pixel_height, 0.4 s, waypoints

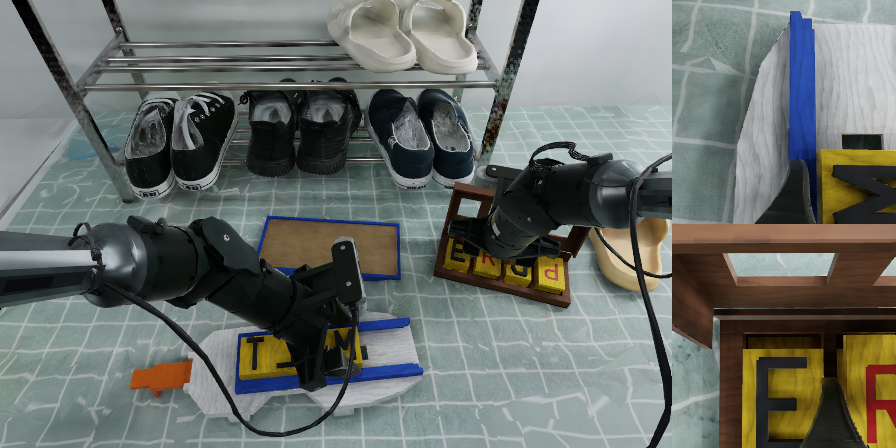R 235 487 406, 13 91 40, 95 -1 -30, 45. L 9 460 242, 57 82 7, 11 1 -99, 61. Camera 527, 0 72 69, 100 0 0

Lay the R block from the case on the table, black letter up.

R492251041501501500501 L345343067499502500499
